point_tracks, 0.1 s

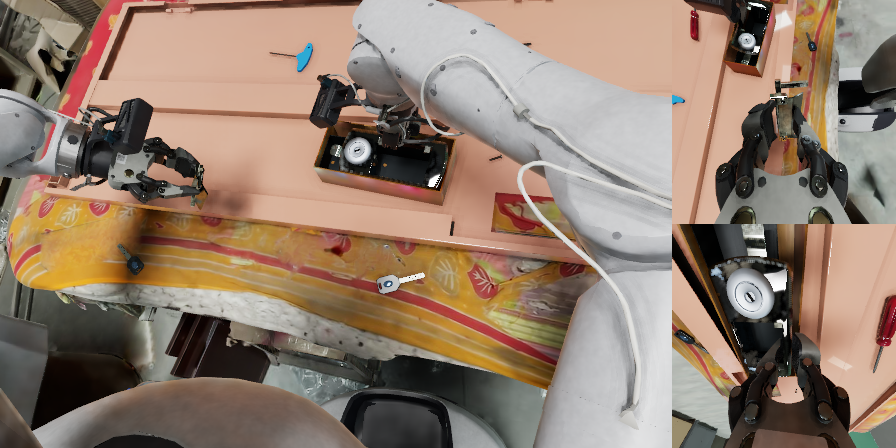R 102 -142 737, 16 26 95, 29 -93 20, 12. L -215 -64 689, 91 22 34, -11 94 -32, 22. Camera 732, -29 -33 -90
0: (396.9, 98.2, 0.622)
1: (396.4, 145.5, 0.734)
2: (401.6, 128.0, 0.740)
10: (108.4, 160.7, 0.648)
11: (191.4, 194.4, 0.682)
12: (197.0, 169.4, 0.695)

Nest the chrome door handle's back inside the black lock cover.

0: (396.9, 98.2, 0.622)
1: (397.3, 142.3, 0.735)
2: (400.5, 131.3, 0.739)
10: (108.4, 160.6, 0.647)
11: (192.9, 187.8, 0.685)
12: (195.6, 175.7, 0.692)
